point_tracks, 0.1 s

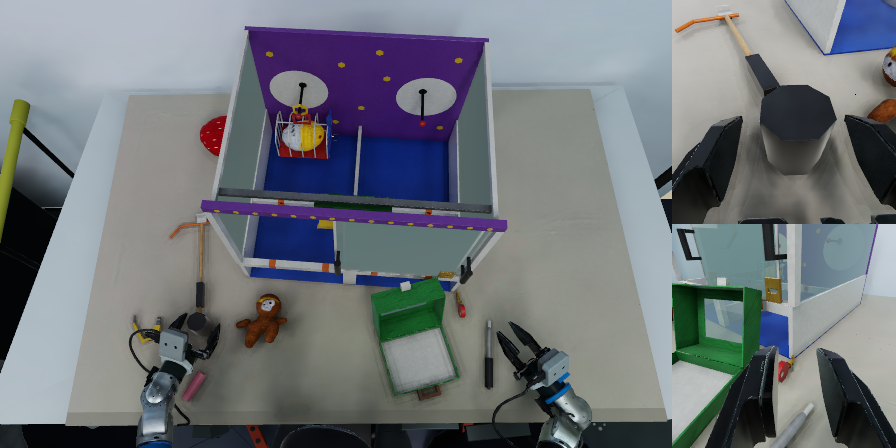R 329 208 929, -55 -76 34, 83 -51 21, 29. L -285 209 1023, 28 -68 68, 96 25 -15, 73. Camera 1044, -1 -39 -92
0: (551.6, 387.3, 0.888)
1: (497.7, 339.5, 0.924)
2: (517.2, 325.2, 0.934)
10: (171.5, 373.7, 0.941)
11: (221.0, 329.2, 1.016)
12: (180.5, 316.9, 1.029)

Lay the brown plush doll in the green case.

0: (551.6, 387.1, 0.888)
1: (497.6, 339.6, 0.924)
2: (517.5, 325.0, 0.934)
10: (172.5, 373.3, 0.942)
11: (222.5, 329.4, 1.016)
12: (181.6, 316.3, 1.030)
